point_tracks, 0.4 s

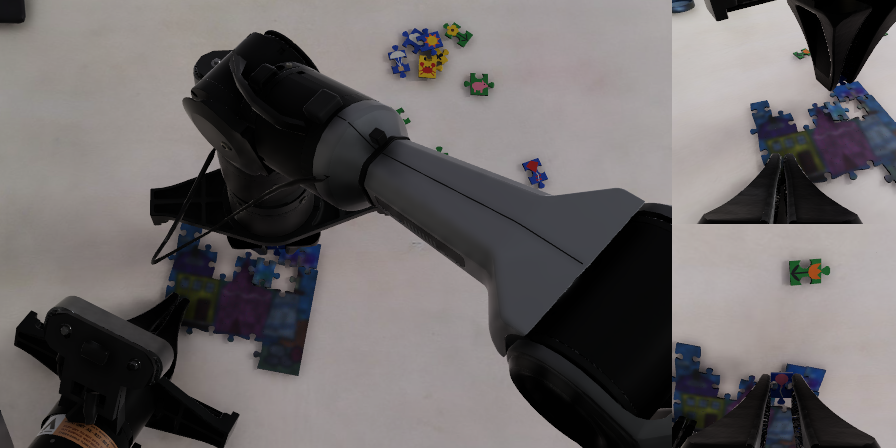R -44 8 838, -2 35 94, 100 -4 3, 13. L -121 67 834, 34 -58 74, 90 43 -8, 2. Camera 831, 6 -31 -95
0: (269.7, 171.7, 0.726)
1: (254.0, 235.7, 0.838)
2: (298.1, 234.1, 0.839)
10: (89.5, 430.4, 0.746)
11: (184.7, 320.8, 0.834)
12: (158.9, 308.0, 0.835)

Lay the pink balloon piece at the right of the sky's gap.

0: (272.6, 179.9, 0.722)
1: (254.3, 234.9, 0.835)
2: (293.6, 238.9, 0.836)
10: (87.9, 430.9, 0.746)
11: (183.0, 322.6, 0.835)
12: (157.8, 310.0, 0.837)
